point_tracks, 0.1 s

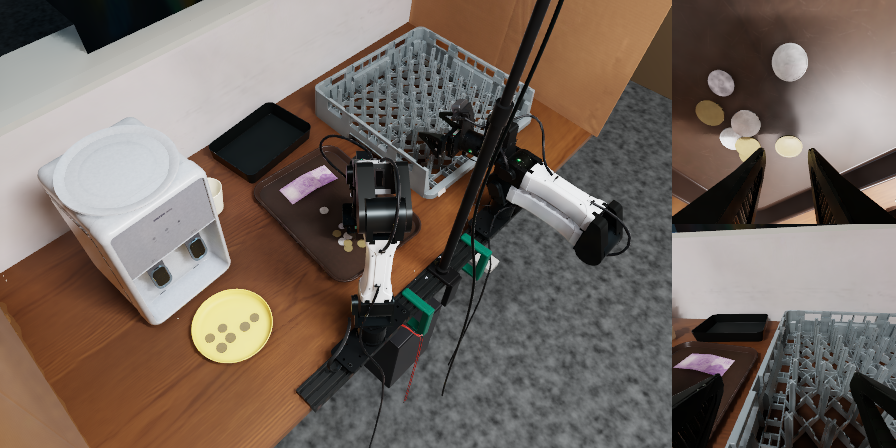R 253 -254 1371, -78 -46 44, 63 -61 48, 93. L 68 26 1350, -1 56 83, 100 -1 1, 32. Camera 1134, 1 -60 -80
0: (474.4, 144.1, 1.319)
1: (421.3, 137.7, 1.344)
2: (444.9, 115.0, 1.399)
10: (364.9, 206.3, 1.250)
11: (372.7, 233.9, 1.350)
12: (352.3, 234.1, 1.349)

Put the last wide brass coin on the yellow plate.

0: (474.4, 144.2, 1.319)
1: (421.3, 137.7, 1.344)
2: (444.8, 114.9, 1.398)
10: (364.4, 208.3, 1.255)
11: (372.0, 236.5, 1.354)
12: (352.0, 236.6, 1.353)
